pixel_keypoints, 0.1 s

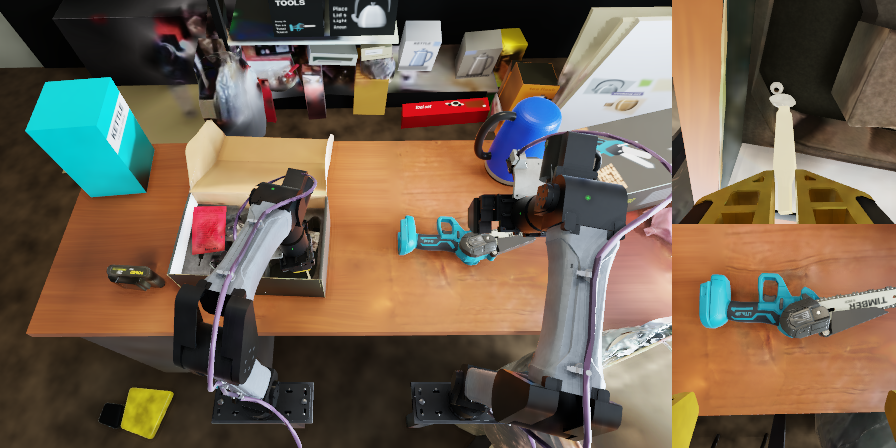R 306 -10 708, 2 5 100, 100 2 -2, 93. L -76 83 864, 10 50 86, -16 -85 51, 6. Camera 923, -2 -49 -87

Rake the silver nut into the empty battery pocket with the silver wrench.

R702484500 L457518502467550500467562504
